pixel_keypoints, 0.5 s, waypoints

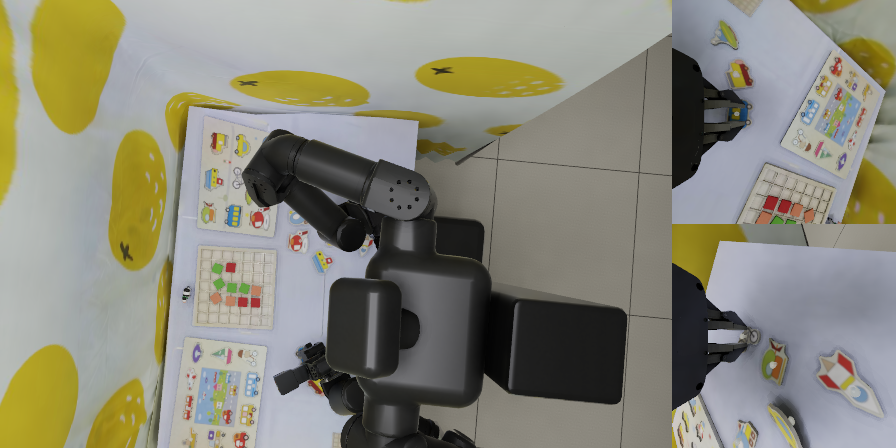R 61 -92 1455, -14 -35 93, -91 41 1, 21. L -80 362 1401, -34 21 92, -41 -91 6, 22. Camera 1473, 0 -5 -100

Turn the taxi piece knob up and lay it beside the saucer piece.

R527476478535445480504468481 L484704500466690500474716500
